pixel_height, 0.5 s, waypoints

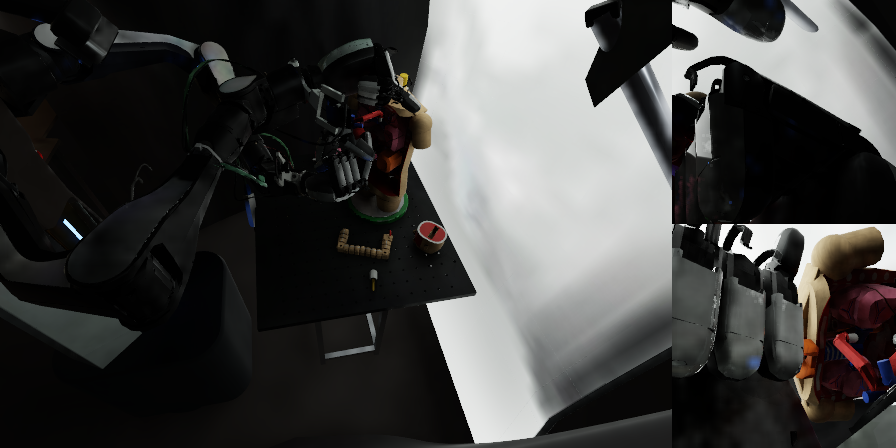R 86 318 481, 52 85 4, -67 43 -60, 86, tips 45 137 77, 52 24 83, 28 80 14, 41 79 -2, 54 79 -14. L 28 371 543, 63 -52 57, 69 4 -73, 36, tips 38 -105 75, 39 -42 77, 23 -73 15, 37 -72 0, 52 -72 -12. Camera 630, -1 76 65, 100 2 0

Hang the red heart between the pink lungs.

R392126312500500500505t500500500i500501500 L357129256501499499483t500500500i500500500l500500500
